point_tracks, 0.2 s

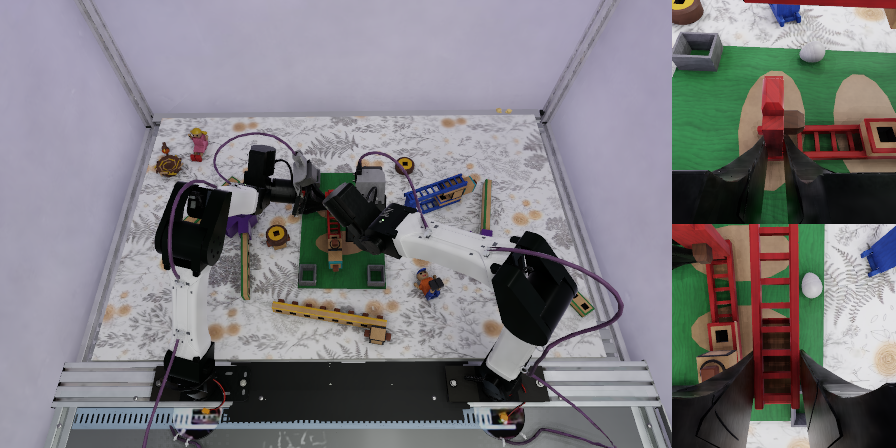R 61 5 963, 1 -27 96, 100 0 -1, 31. L -20 -52 1075, 98 8 20, 3 87 -50, 11. Camera 944, -1 -51 -86
0: (366.7, 243.0, 0.848)
1: (352.0, 226.4, 0.964)
2: (375.0, 226.5, 0.963)
10: (279.8, 199.0, 1.050)
11: (328.2, 208.5, 1.067)
12: (327.9, 198.1, 1.082)

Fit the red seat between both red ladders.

0: (366.6, 243.0, 0.848)
1: (359.0, 226.3, 0.964)
2: (368.0, 226.4, 0.963)
10: (280.8, 200.5, 1.057)
11: (328.8, 208.3, 1.077)
12: (328.6, 201.6, 1.087)
